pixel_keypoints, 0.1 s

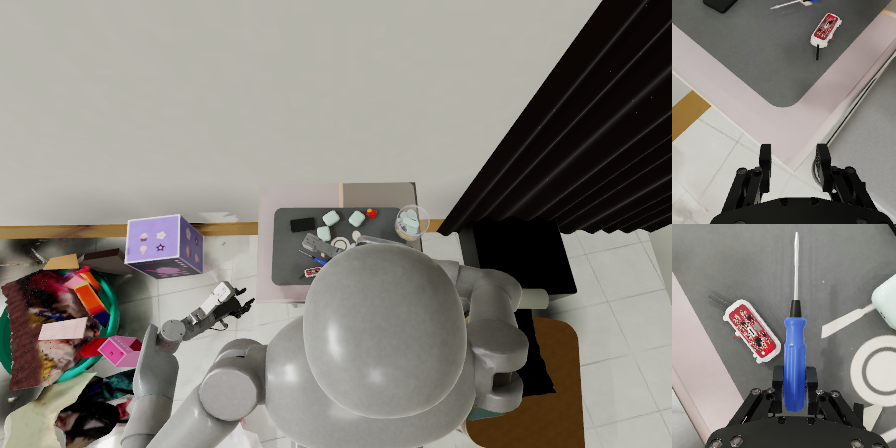R -25 135 1248, -37 14 92, 46 -83 31, 16. L -277 223 1147, 56 -26 78, 68 68 -26, 35. Camera 1263, -1 -36 -93

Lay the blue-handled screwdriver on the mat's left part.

R500547493484559492486550489 L378635500417620499404597501
